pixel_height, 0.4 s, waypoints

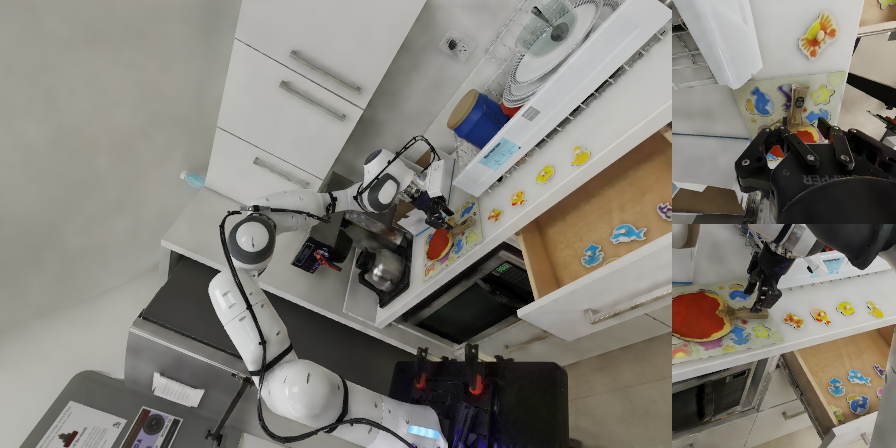R -156 498 993, -19 97 13, -56 0 -83, 57. Camera 567, -32 16 93, 46 89 0

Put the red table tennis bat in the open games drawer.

R462225025500500500501
